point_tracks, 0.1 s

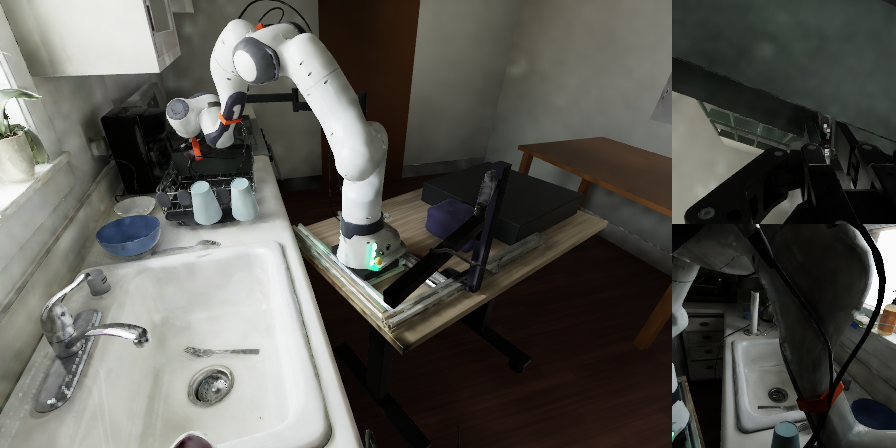R -541 -308 1391, -17 12 98, -87 46 -20, 18. Camera 605, 0 -86 -51
0: (194.4, 136.5, 1.273)
1: (206.0, 145.5, 1.394)
2: (197.0, 149.4, 1.387)

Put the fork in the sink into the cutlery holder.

0: (194.0, 135.9, 1.276)
1: (203.1, 146.0, 1.395)
2: (198.4, 148.0, 1.391)
